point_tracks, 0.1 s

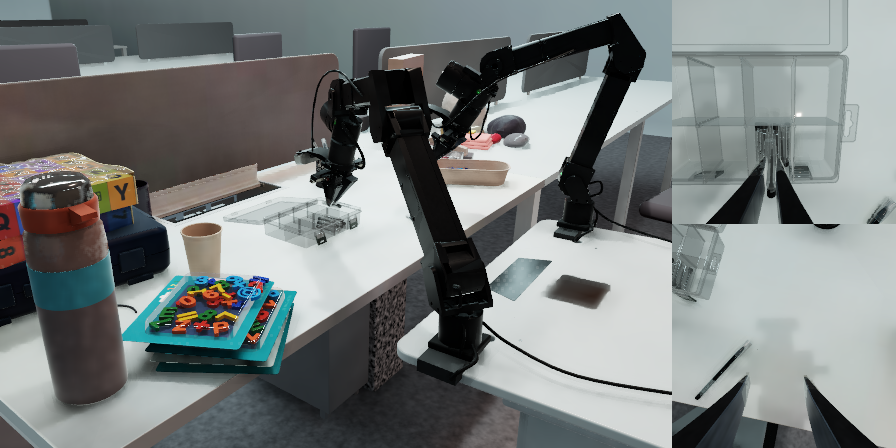R 234 -155 1327, -44 74 51, 43 -32 84, 48. L -9 -50 1253, -20 84 50, 63 -28 72, 9. Camera 465, 0 -93 -36
0: (464.8, 114.7, 1.266)
1: (432.0, 161.0, 1.299)
2: (440.1, 154.6, 1.356)
10: (342.8, 151.9, 1.193)
11: (336.0, 199.6, 1.263)
12: (327.7, 202.8, 1.242)

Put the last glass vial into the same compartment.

0: (464.8, 114.8, 1.267)
1: (432.0, 161.0, 1.298)
2: (440.1, 154.5, 1.356)
10: (342.5, 152.2, 1.194)
11: (334.6, 200.0, 1.263)
12: (328.1, 202.6, 1.246)
